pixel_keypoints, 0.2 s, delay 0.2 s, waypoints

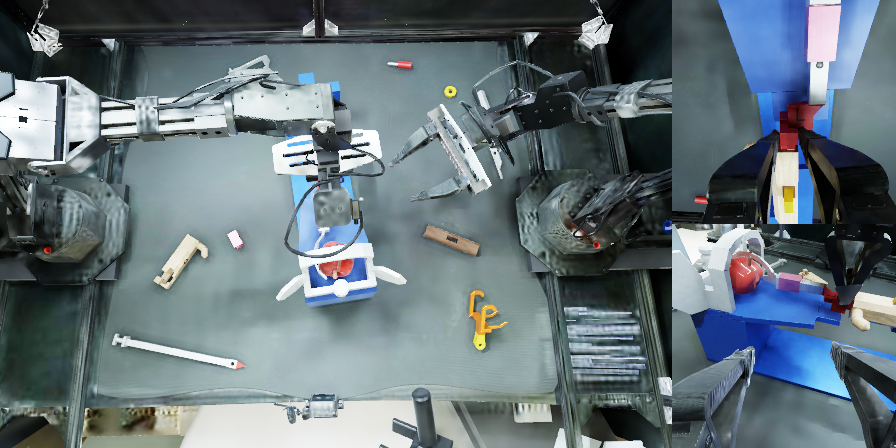R 113 -71 697, -88 48 8, -46 -87 16, 58. L -11 -83 702, 3 25 97, -99 14 -1, 14. Camera 812, 1 -25 -97

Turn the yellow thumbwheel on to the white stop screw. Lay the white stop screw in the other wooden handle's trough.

R633385511581471511556406516 L490379515486427513498425513
